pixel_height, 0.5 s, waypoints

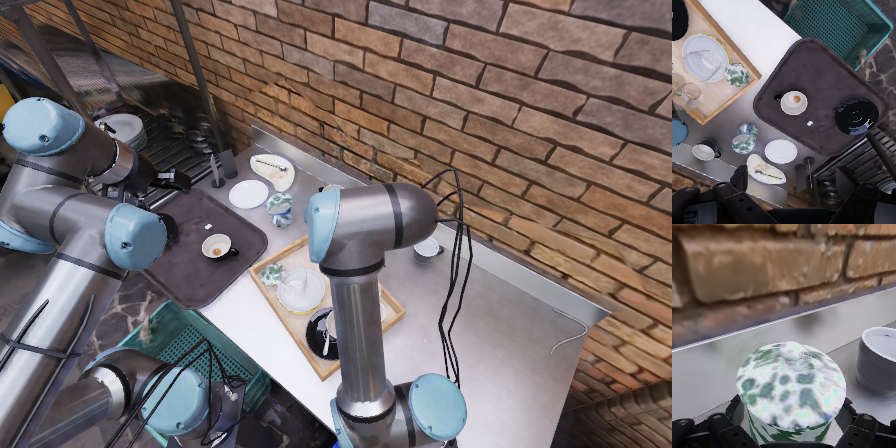R 182 909 710, 78 55 29, 35 0 -94, 87. L -364 526 506, 3 87 49, -100 2 3, 88. Camera 958, 0 79 62, 100 -1 0

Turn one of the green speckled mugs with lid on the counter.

R388225047500500500459
